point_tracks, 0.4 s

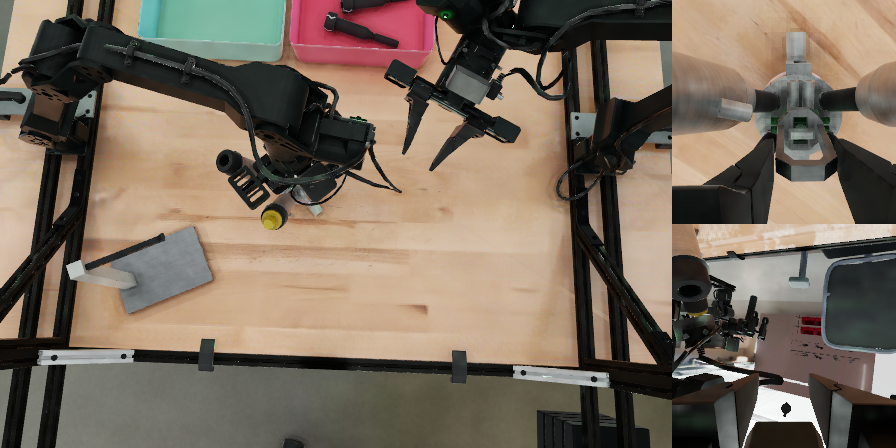R 110 -89 669, -48 87 15, 88 48 3, 35. L -64 -82 794, 0 20 98, -78 62 -13, 28. Camera 884, 0 -20 -98
0: (468.9, 69.8, 0.651)
1: (402.6, 144.4, 0.668)
2: (439.6, 164.8, 0.670)
10: (287.2, 143.1, 0.676)
11: (281.8, 180.0, 0.791)
12: (306.6, 161.1, 0.797)

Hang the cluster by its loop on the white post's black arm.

0: (468.9, 69.7, 0.651)
1: (402.3, 144.2, 0.668)
2: (439.8, 164.8, 0.670)
10: (284.9, 135.6, 0.652)
11: (287.1, 169.3, 0.768)
12: (297.7, 161.2, 0.771)
